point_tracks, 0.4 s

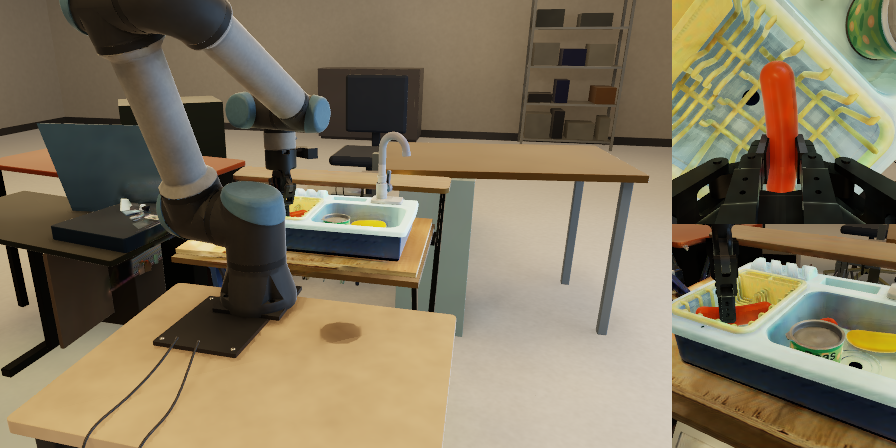R -130 -28 1324, 2 98 21, 44 18 -88, 18. Camera 456, 0 -95 -32
0: (281.0, 163.4, 1.298)
1: (280.4, 211.1, 1.341)
2: (285.9, 213.7, 1.307)

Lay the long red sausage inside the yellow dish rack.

0: (281.4, 168.2, 1.300)
1: (281.8, 216.4, 1.334)
2: (284.7, 217.8, 1.317)
